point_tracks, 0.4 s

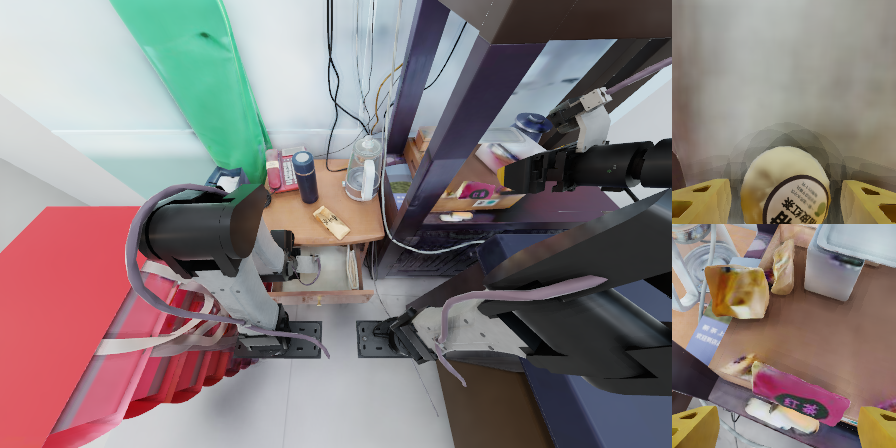R 349 -107 361, -28 -24 93, 93 -31 20, 62. L -150 139 680, 0 14 99, 3 99 -14, 47. Camera 914, -1 -52 -85
0: (624.2, 165.3, 0.249)
1: (501.7, 173.6, 0.353)
2: (533.0, 163.0, 0.369)
10: (285.8, 265.1, 0.561)
11: (294.7, 271.8, 0.676)
12: (294.7, 253.0, 0.685)

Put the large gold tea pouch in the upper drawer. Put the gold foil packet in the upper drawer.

0: (624.2, 165.3, 0.249)
1: (501.4, 173.6, 0.352)
2: (533.2, 163.0, 0.369)
10: (283.5, 265.6, 0.540)
11: (293.4, 272.4, 0.655)
12: (293.3, 253.0, 0.664)
